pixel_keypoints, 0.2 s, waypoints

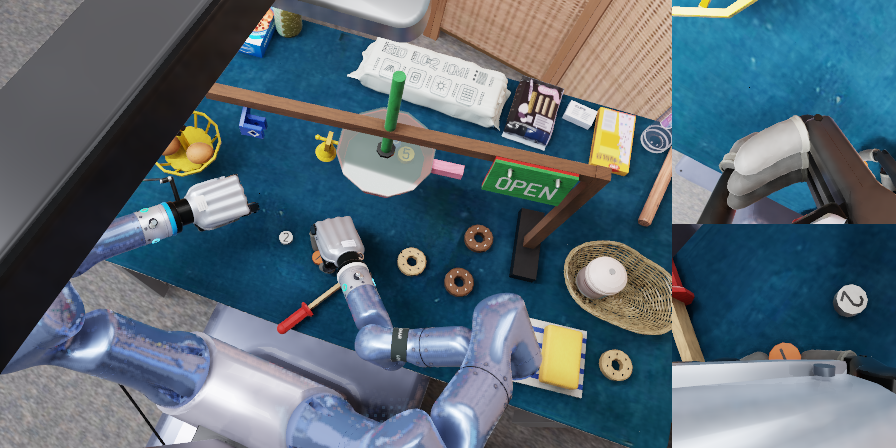R -33 69 1117, -45 43 78, -29 -90 33, 27, tips -23 82 133, -28 128 133, -29 83 76, -47 87 73, -63 88 64. L -203 -21 1053, 6 30 95, 95 -30 4, 40, tips 33 79 135, 38 138 133, 36 85 76, 53 87 71, 70 91 66. Camera 1083, 0 -35 -94

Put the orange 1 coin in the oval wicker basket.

R511513500485556504483543496 L380451500413476500380492500i500500500
